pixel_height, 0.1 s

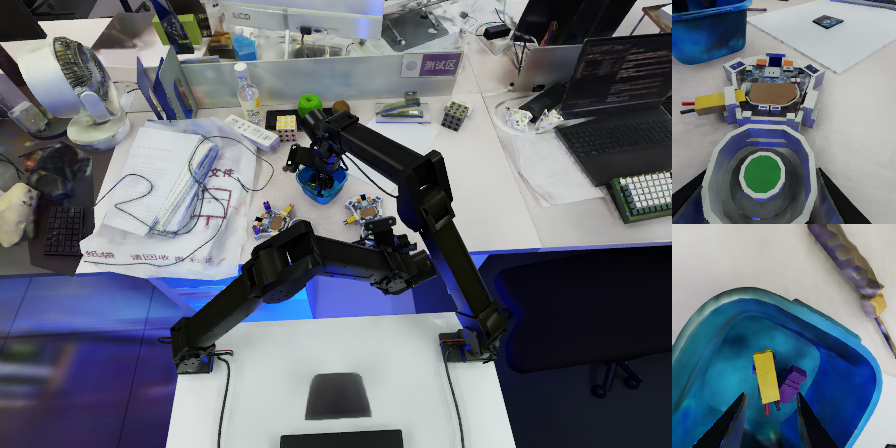R -51 780 619, -18 96 23, 22 -19 96, 33. L 82 813 454, -18 44 88, 98 -1 20, 62. Camera 830, -2 85 52, 100 2 0

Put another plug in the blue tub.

R324176070500494492501 L373239009497500501459
